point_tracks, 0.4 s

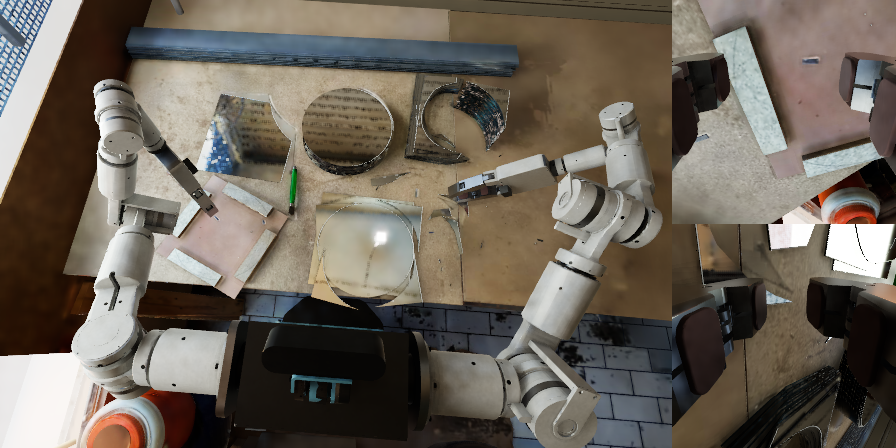R 400 -96 1148, -74 21 64, -67 -26 -70, 49. L -420 -77 1070, 1 37 93, 67 69 -28, 102. Camera 1088, 1 -31 -95
0: (492.6, 185.1, 1.072)
1: (459.8, 198.4, 1.172)
2: (451.0, 191.8, 1.124)
10: (185.5, 180.5, 0.959)
11: (212.5, 212.7, 1.053)
12: (190.6, 186.6, 1.087)

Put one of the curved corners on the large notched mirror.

0: (500.3, 188.6, 1.069)
1: (466.9, 201.0, 1.171)
2: (458.1, 194.1, 1.123)
10: (185.6, 180.6, 0.959)
11: (212.6, 212.8, 1.053)
12: (190.6, 186.7, 1.087)
